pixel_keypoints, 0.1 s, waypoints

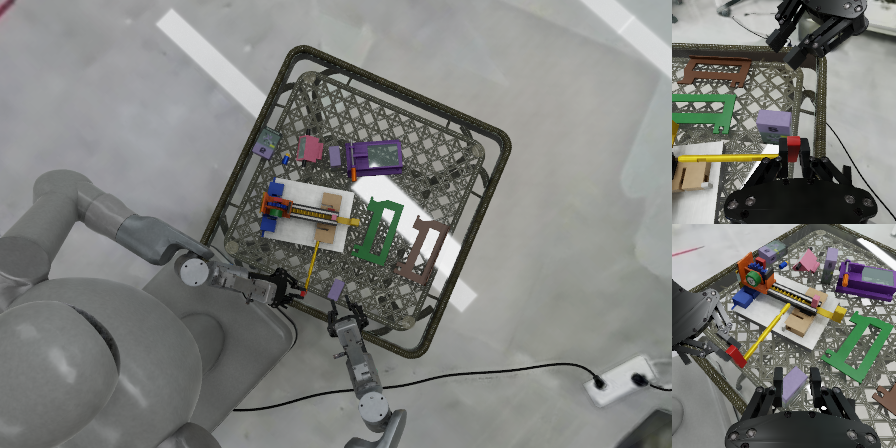R 12 180 1297, -26 -76 60, 95 -32 1, 25. L -85 157 1340, 87 24 43, -26 97 -2, 11. Camera 1491, 0 -10 -99

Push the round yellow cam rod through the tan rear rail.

R520692500497624500513616500 L417591516462613517465601517
